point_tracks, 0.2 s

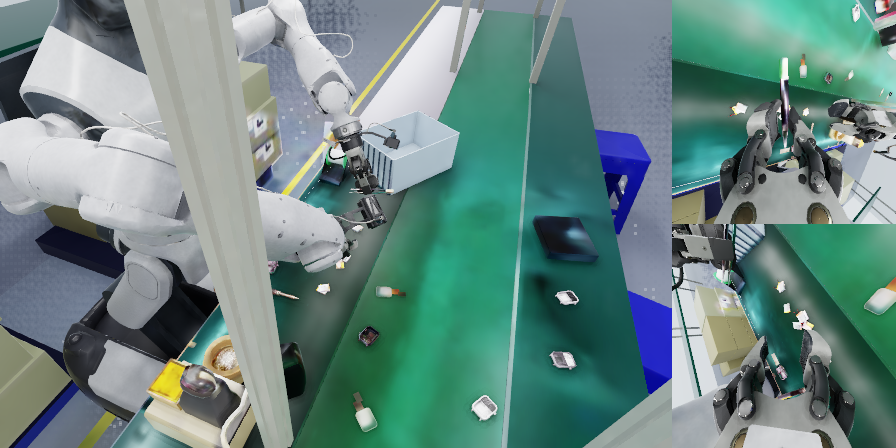R 16 28 933, 23 -1 97, 42 90 -9, 46. L 84 -90 1020, 34 93 13, -16 19 -97, 10. Camera 803, 0 -74 -67
0: (330.6, 238.0, 0.816)
1: (336.6, 223.4, 0.936)
2: (348.3, 248.0, 0.930)
10: (352.5, 146.5, 1.005)
11: (367.4, 190.5, 1.006)
12: (368.3, 189.3, 1.035)

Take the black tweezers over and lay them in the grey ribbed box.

0: (324.6, 238.1, 0.822)
1: (329.4, 225.4, 0.943)
2: (342.6, 249.1, 0.936)
10: (359.9, 136.8, 1.019)
11: (373.7, 180.3, 1.031)
12: (373.8, 179.5, 1.050)
